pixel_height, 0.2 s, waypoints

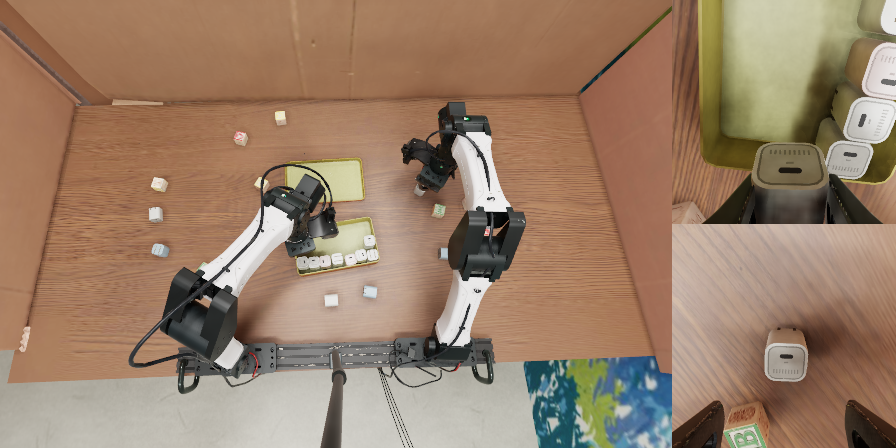R 252 838 384, -7 100 2, 53 2 85, 60. L -89 848 210, 1 100 -3, 32 -3 -95, 29. Camera 932, 0 96 29, 100 0 0

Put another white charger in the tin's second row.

R429179094501500500501 L303240086503512501490
